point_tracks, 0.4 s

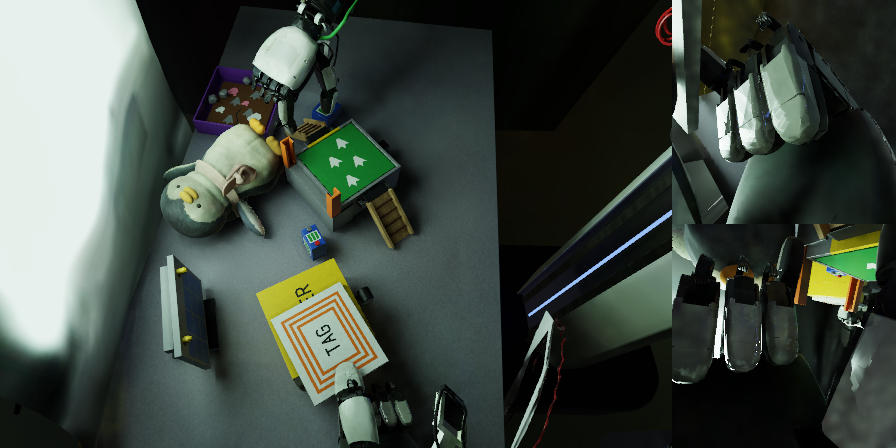R -50 -193 773, 41 83 39, 79 -53 29, 58, tips 40 114 71, 44 31 77, 24 75 5, 38 73 -10, 51 70 -25. L 11 191 560, -70 -64 32, -1 46 89, 8, tips 35 -86 72, 37 -51 74, 22 -73 12, 37 -72 -1, 51 -71 -14. Camera 678, 0 -46 -89
0: (277.2, 51.0, 0.726)
1: (290.1, 126.7, 0.761)
2: (325.6, 106.7, 0.784)
3: (0.040, 0.114, 0.071)
4: (0.044, 0.031, 0.077)
5: (0.024, 0.075, 0.005)
6: (0.038, 0.073, -0.010)
7: (0.051, 0.070, -0.025)
10: (414.6, 444.6, 0.521)
11: (344.3, 372.4, 0.573)
12: (344.9, 368.9, 0.547)
13: (0.035, -0.086, 0.072)
14: (0.037, -0.051, 0.074)
15: (0.022, -0.073, 0.012)
16: (0.037, -0.072, -0.001)
17: (0.051, -0.071, -0.014)

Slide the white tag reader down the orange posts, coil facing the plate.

0: (277.2, 50.9, 0.726)
1: (288.7, 127.5, 0.760)
2: (326.9, 105.9, 0.785)
3: (0.040, 0.113, 0.071)
10: (418.0, 444.1, 0.505)
11: (345.5, 369.1, 0.553)
12: (345.9, 366.5, 0.535)
